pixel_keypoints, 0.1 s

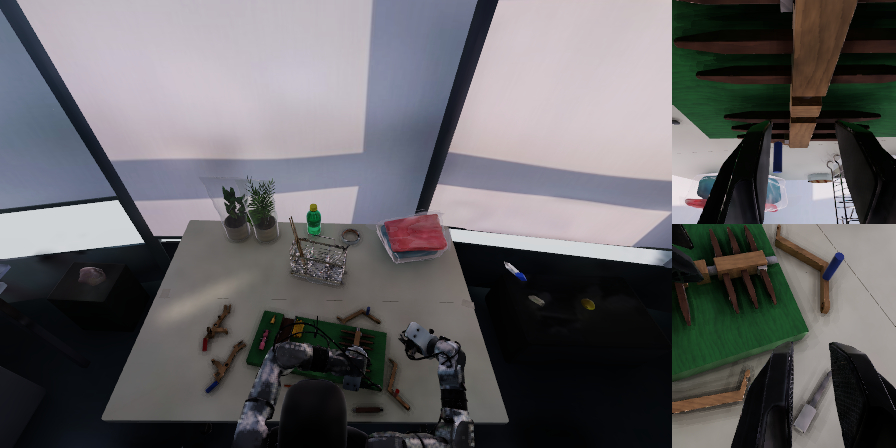R 207 346 977, -59 0 81, 54 -74 39, 20. L 60 406 1005, 6 22 97, -98 -16 10, 36. Camera 1073, 3 -69 -73

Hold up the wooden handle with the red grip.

R600687500563679498571658502 L519703489508689491530695490
